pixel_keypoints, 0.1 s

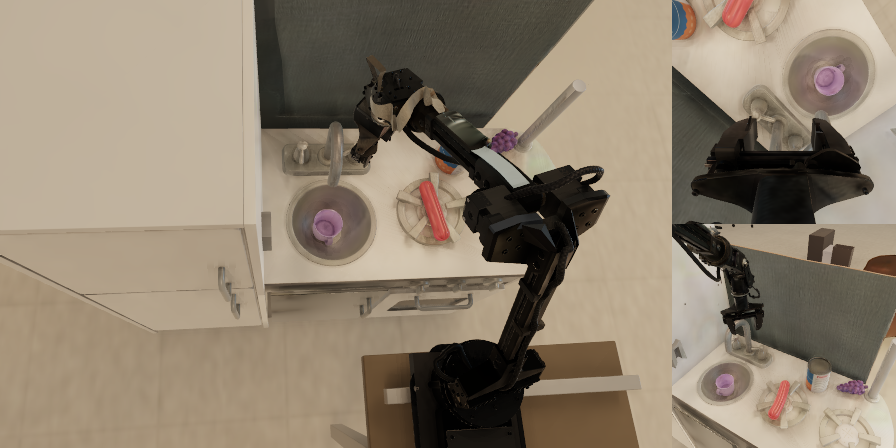R 55 -117 758, -10 30 95, -62 73 -30, 49. Camera 850, 11 -31 -94

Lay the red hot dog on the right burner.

R588358539585397532549435533
